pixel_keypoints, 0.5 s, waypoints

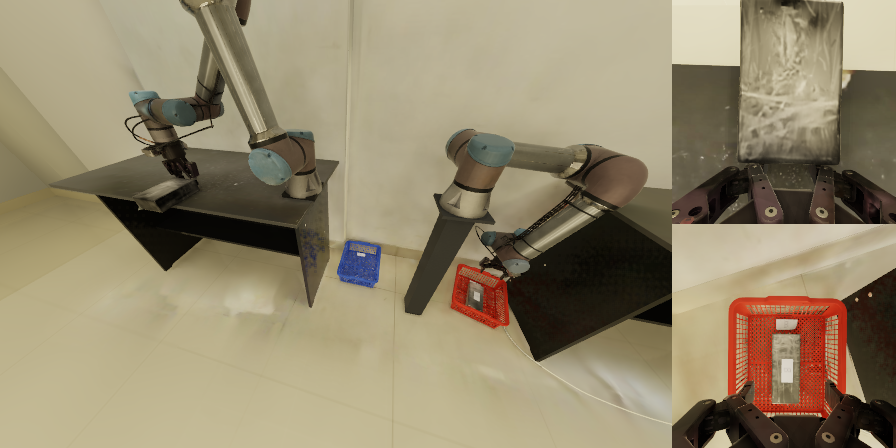R 878 292 1067, -1 78 62, 84 34 -42, 88. L -627 -175 804, 0 78 62, -97 -15 19, 55. Camera 1112, 0 -78 -62

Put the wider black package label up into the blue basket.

R665556500 L315369395329418421352414415
